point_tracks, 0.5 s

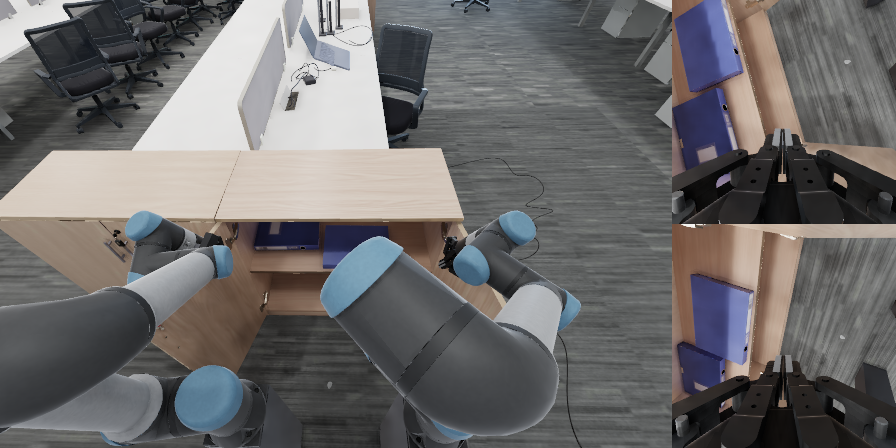R 327 120 916, -24 40 89, 17 92 -36, 1. L -346 119 951, 38 40 83, -29 91 -31, 1. Camera 1229, -3 -65 -76
0: (469.7, 251.3, 0.810)
1: (443.5, 260.5, 0.920)
2: (445.6, 267.3, 0.912)
10: (195.9, 249.1, 0.851)
11: (223.9, 265.2, 0.948)
12: (226.6, 258.8, 0.954)

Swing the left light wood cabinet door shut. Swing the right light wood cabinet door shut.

0: (525.5, 249.0, 0.780)
1: (493.5, 267.9, 0.878)
2: (497.1, 274.2, 0.867)
10: (143.4, 246.2, 0.825)
11: (172.6, 271.2, 0.908)
12: (176.7, 265.4, 0.918)
